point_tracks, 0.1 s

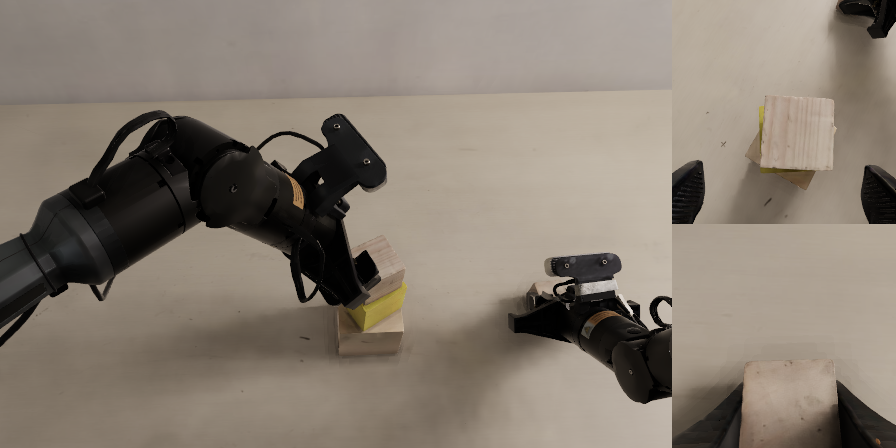R 297 105 729, -8 -16 98, 99 -9 7, 40. L 9 23 532, 44 27 85, 50 72 -49, 85. Camera 684, 0 -56 -83
0: (597.1, 329.6, 0.611)
1: (527.1, 300.8, 0.727)
2: (568.3, 296.6, 0.731)
10: (282.9, 212.8, 0.430)
11: (372.3, 286.7, 0.507)
12: (320.2, 210.5, 0.558)

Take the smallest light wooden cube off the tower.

0: (597.0, 329.9, 0.612)
1: (541.6, 298.6, 0.729)
2: (555.4, 297.2, 0.730)
10: (288.1, 213.7, 0.430)
11: (375.0, 290.3, 0.507)
12: (323.7, 212.4, 0.559)
